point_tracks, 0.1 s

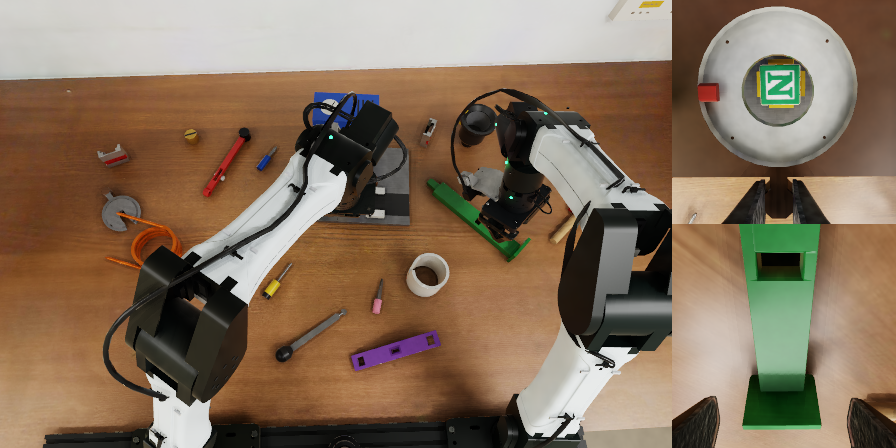R 311 4 781, 18 52 84, 71 -66 25, 60. L 9 -36 739, 1 14 99, 100 5 -2, 16. Camera 787, 1 -37 -93
0: (520.0, 187.3, 0.680)
1: (494.5, 241.0, 0.771)
2: (521.4, 212.0, 0.791)
10: (341.7, 187.1, 0.620)
11: (351.9, 203.2, 0.739)
12: (331.0, 202.3, 0.739)

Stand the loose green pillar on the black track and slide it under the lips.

0: (519.1, 190.4, 0.689)
1: (494.9, 244.5, 0.777)
2: (520.8, 215.4, 0.799)
10: (341.7, 187.1, 0.620)
11: (347.2, 203.1, 0.739)
12: (335.6, 202.5, 0.739)
